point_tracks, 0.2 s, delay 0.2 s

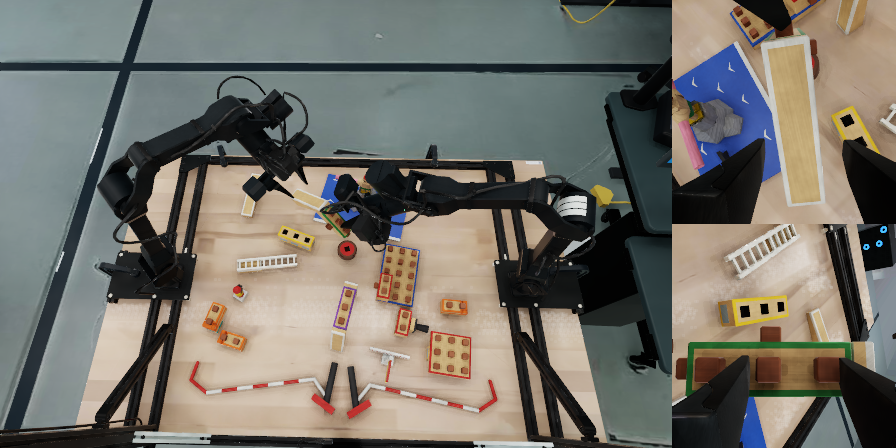R 8 -17 950, -78 21 59, -57 -62 -53, 45. L -93 -87 952, 53 60 60, -69 72 -12, 42. Camera 1034, 0 -42 -91
0: (382.2, 204.9, 0.878)
1: (347.0, 225.5, 0.967)
2: (331.2, 208.1, 0.932)
10: (264.4, 150.9, 0.880)
11: (287.3, 196.4, 0.948)
12: (305.6, 177.9, 0.955)

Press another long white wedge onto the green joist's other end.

0: (382.2, 204.8, 0.878)
1: (341.6, 219.6, 0.955)
2: (336.8, 214.2, 0.944)
10: (259.7, 151.8, 0.887)
11: (279.9, 195.4, 0.965)
12: (299.6, 178.2, 0.968)
